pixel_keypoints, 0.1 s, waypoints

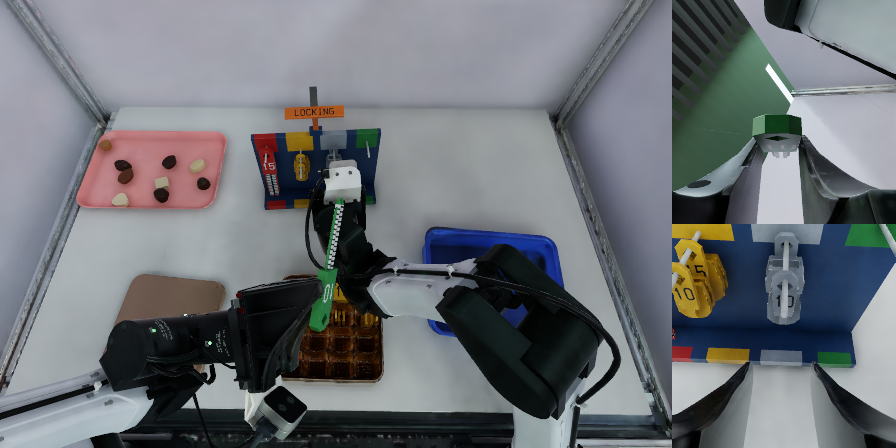R 2 -52 748, -7 -77 64, 100 -9 0, 37. L -17 72 397, 91 -16 -37, 38 -1 93, 26. Camera 737, 0 -49 -87

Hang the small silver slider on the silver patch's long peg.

R514546455497462453532463452 L399614508495571487488573548
